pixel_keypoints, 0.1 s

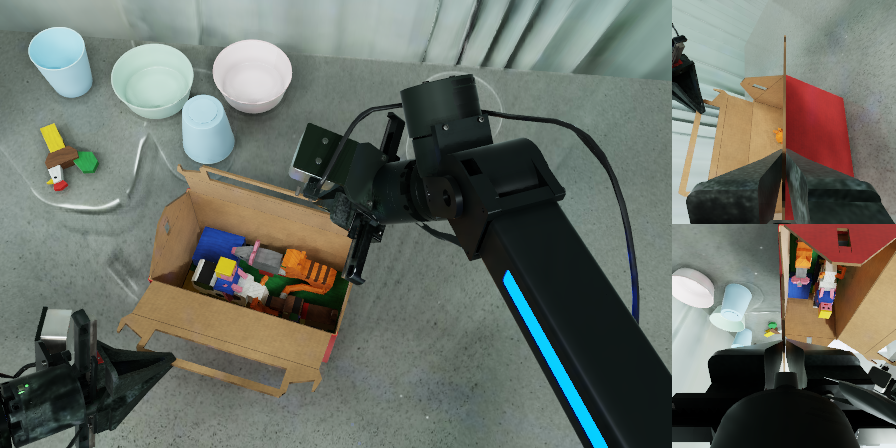R -11 -23 659, -65 5 76, -28 91 -30, 3. L -171 138 624, 76 -20 62, -21 82 52, 2. Camera 853, 8 -40 -91

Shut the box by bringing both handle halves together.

R572456502490466499486489499 L203733471330693481332671488
